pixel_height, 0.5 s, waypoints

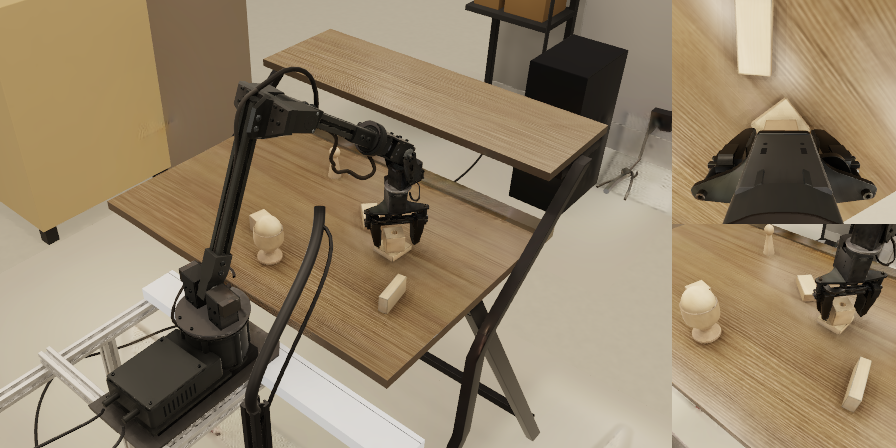R 95 760 986, 1 100 1, 99 -1 13, 51. Camera 792, 0 60 80, 100 0 0

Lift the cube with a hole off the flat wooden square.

R394238029498499502500
